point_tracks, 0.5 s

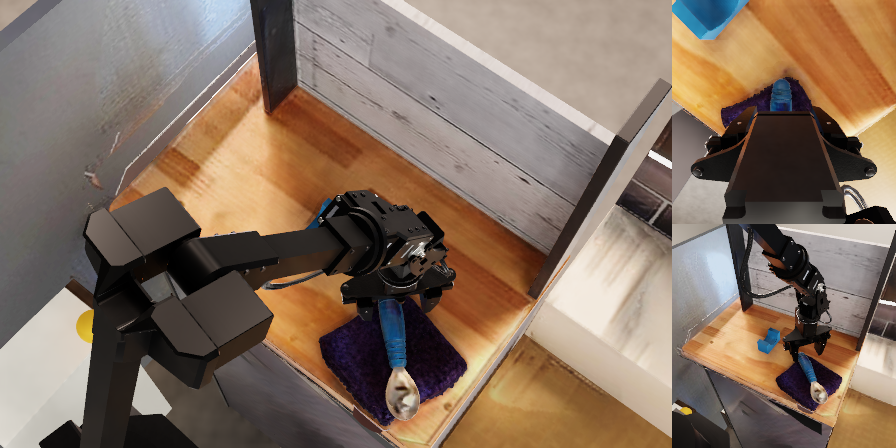R 56 72 891, 1 39 92, 99 -14 4, 49. Camera 904, 0 -40 -92
0: (402.1, 255.6, 0.780)
1: (359.2, 306.2, 0.890)
2: (431.8, 296.0, 0.892)

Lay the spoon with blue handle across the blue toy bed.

0: (401.2, 261.4, 0.796)
1: (356.9, 311.6, 0.904)
2: (428.8, 301.9, 0.909)
